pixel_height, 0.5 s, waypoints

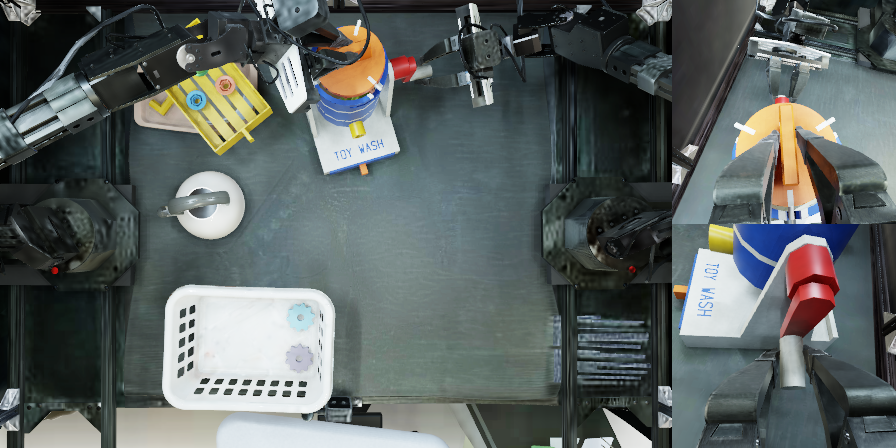R 145 764 259, -86 50 -10, -24 -22 95, 17. L 20 604 235, 83 52 21, 28 -7 -96, 12. Camera 870, 1 100 1, 100 -1 0

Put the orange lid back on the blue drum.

R419073106500500500483 L345056257499500503488
